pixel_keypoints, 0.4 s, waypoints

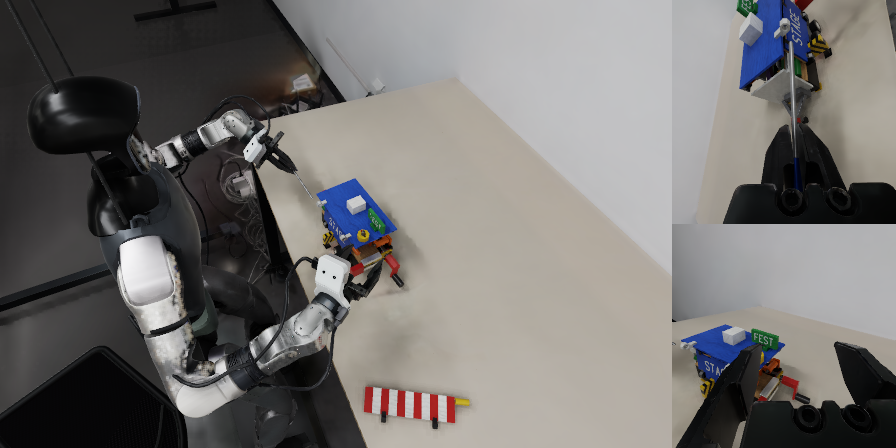R 51 59 737, 56 -67 48, 82 38 -43, 59. L -106 -129 978, 77 61 16, -63 69 35, 4. Camera 792, 0 -64 -77

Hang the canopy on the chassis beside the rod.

R483670509528597499554655495 L416369501454421500458413503
